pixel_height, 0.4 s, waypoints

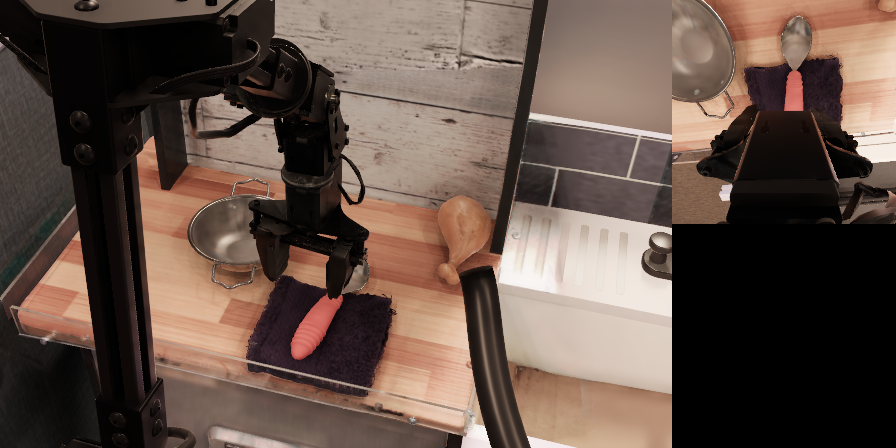R -23 498 506, -1 100 -6, 92 -1 -39, 45. Camera 560, 0 66 75, 100 0 0

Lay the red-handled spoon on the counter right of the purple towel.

R320286053498501502499
